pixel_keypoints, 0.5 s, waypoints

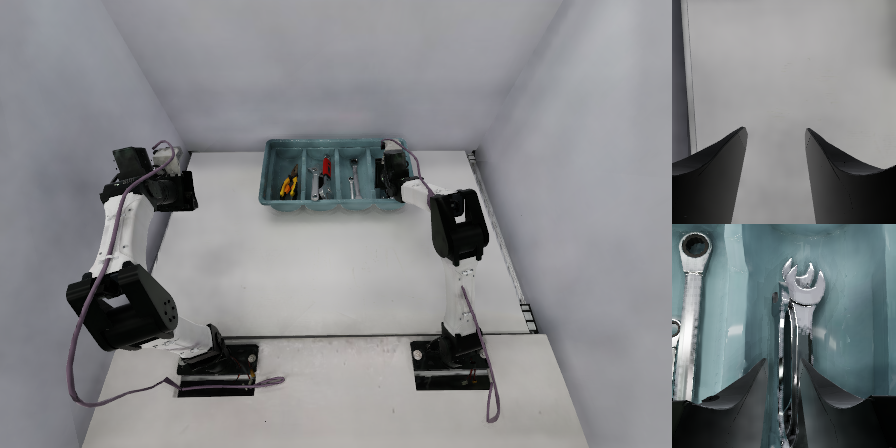R 166 -163 1052, -9 -40 91, 100 -7 6, 27. L -416 -57 812, -3 -15 99, 100 -3 3, 50. Camera 852, 1 -53 -85

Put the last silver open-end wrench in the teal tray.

R560429429540416435561414436 L327476499362469499340470499
